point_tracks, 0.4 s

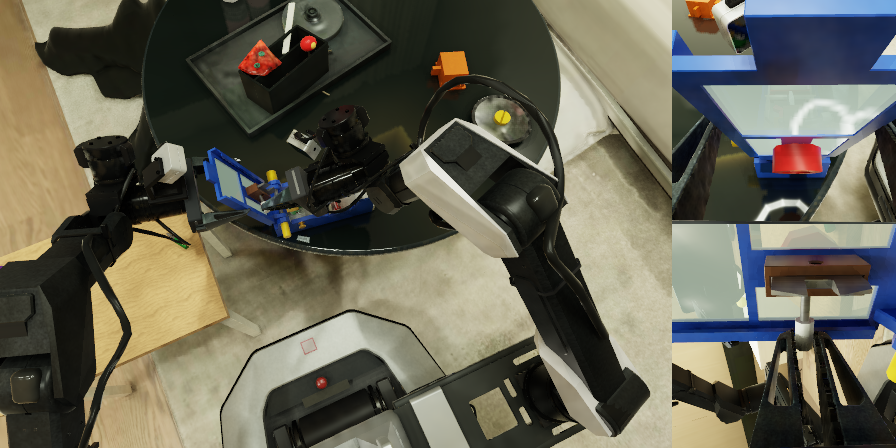R -107 -25 666, -91 35 23, 32 23 92, 9. L -155 -58 644, 94 -20 27, 28 90 -32, 84. Camera 742, 0 -34 -94
0: (337.3, 181.3, 0.638)
1: (266.4, 206.2, 0.652)
2: (274.9, 211.0, 0.679)
10: (157.7, 201.4, 0.612)
11: (244.7, 217.2, 0.628)
12: (231.5, 159.7, 0.661)

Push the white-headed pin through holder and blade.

0: (339.6, 181.4, 0.643)
1: (270.6, 206.2, 0.663)
2: (276.3, 209.5, 0.681)
10: (157.7, 201.4, 0.612)
11: (243.9, 213.5, 0.630)
12: (232.3, 163.0, 0.659)
